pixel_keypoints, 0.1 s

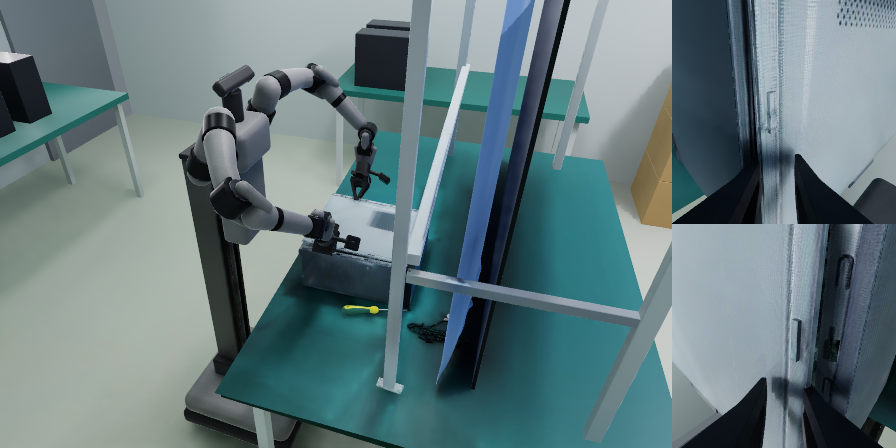R -15 66 1623, 19 26 95, -24 95 -22, 21. L 79 -98 1870, -20 97 -15, -19 -19 -96, 20. Camera 1153, 0 -83 -56

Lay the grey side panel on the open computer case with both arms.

R487520499497525499495538500 L527416503520460504522463498
